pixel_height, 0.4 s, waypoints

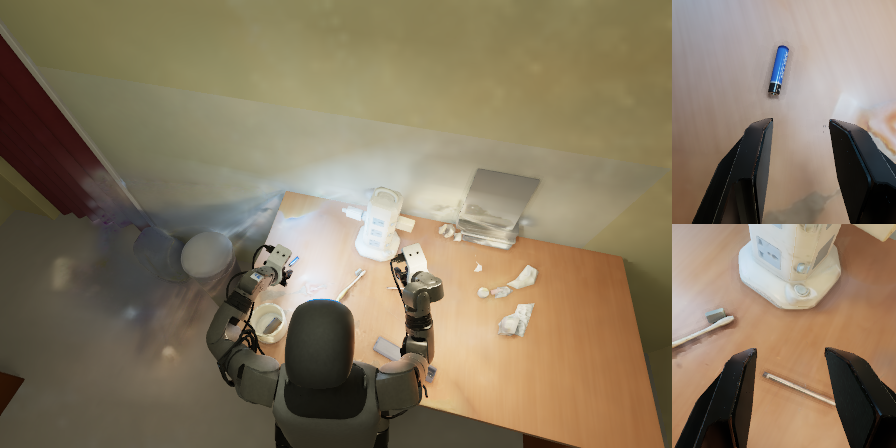R 189 922 468, -25 68 69, 94 1 33, 38. L -159 1009 504, 30 78 56, 86 3 -51, 31. Camera 1074, 0 83 56, 100 0 0

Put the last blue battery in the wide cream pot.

R403267152500500500501 L291260039504495501505
